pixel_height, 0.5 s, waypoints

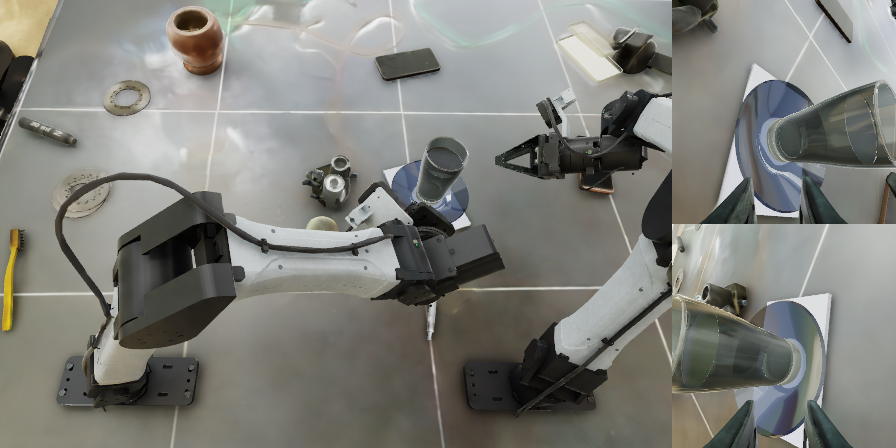R 324 606 443, -81 52 26, 58 72 37, 25. L 146 599 329, 10 54 83, 58 -72 39, 25. Camera 720, 4 89 46, 100 -4 0

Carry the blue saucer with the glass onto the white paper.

R507158113502500500501 L406215115500500502501
